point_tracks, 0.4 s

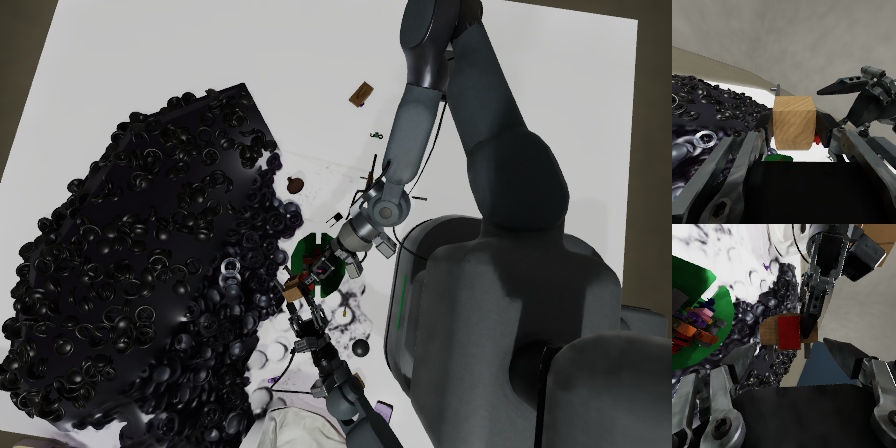R -79 141 837, -67 62 41, -23 35 -91, 92. L -106 175 829, -44 -90 4, 83 -42 -36, 47. Camera 1187, 0 -12 -99
0: (337.0, 251.3, 0.788)
1: (312.1, 268.0, 0.888)
2: (298.6, 289.8, 0.786)
10: (315.1, 334.6, 0.824)
11: (305.2, 287.3, 0.817)
12: (284.6, 296.5, 0.841)

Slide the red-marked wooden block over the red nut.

0: (333.0, 254.8, 0.772)
1: (313.0, 268.5, 0.882)
2: (294.2, 291.9, 0.786)
10: (314.8, 334.7, 0.822)
11: (299.0, 289.7, 0.828)
12: (291.3, 293.3, 0.833)
